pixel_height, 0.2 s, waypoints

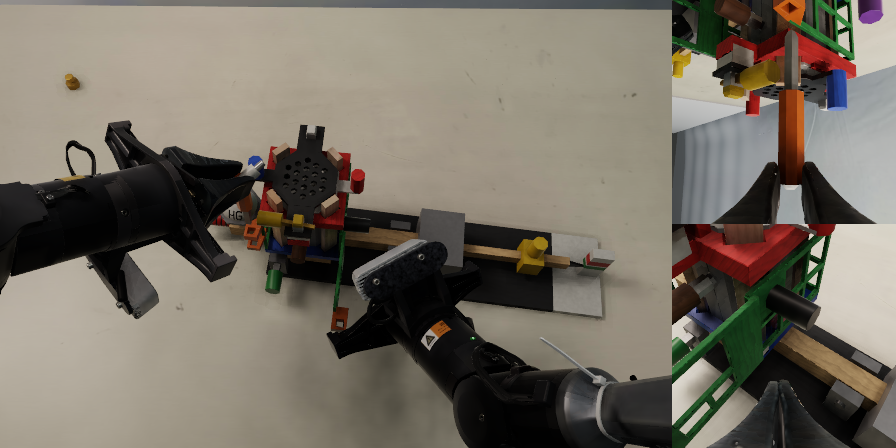R 48 609 243, -39 57 73, 88 0 47, 0. L -86 472 276, 66 53 53, -62 -1 78, 13. Camera 705, 1 90 44, 100 -1 0

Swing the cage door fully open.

R343271094500498499500 L233182233499501499487
